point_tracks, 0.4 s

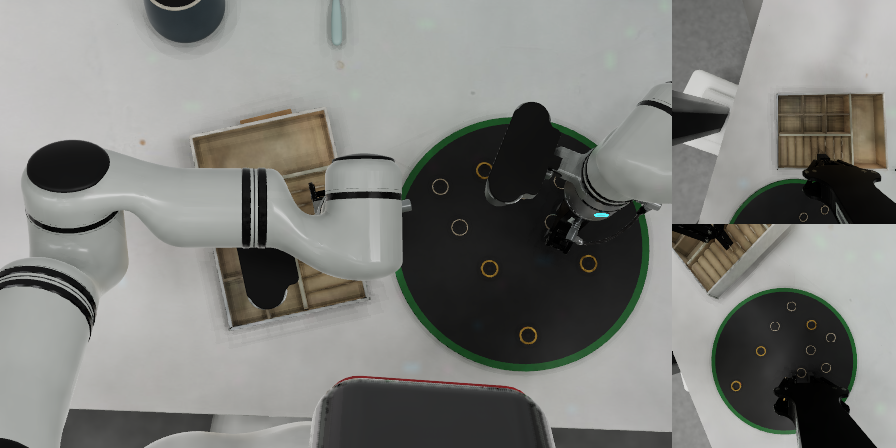R 250 -1 1071, 1 21 98, 44 -88 18, 25. L -8 4 1033, -3 6 100, -22 -97 5, 1. Camera 1067, 0 -20 -98
0: (588.0, 197.5, 0.953)
1: (553.2, 240.5, 1.067)
2: (569.0, 205.1, 1.075)
10: (330.8, 220.0, 0.914)
11: (326.4, 217.8, 1.034)
12: (330.8, 237.0, 1.033)

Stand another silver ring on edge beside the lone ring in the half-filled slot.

0: (587.2, 198.4, 0.957)
1: (552.9, 240.8, 1.071)
2: (568.3, 206.2, 1.079)
10: (331.2, 220.0, 0.916)
11: (326.8, 218.1, 1.036)
12: (330.8, 236.3, 1.035)
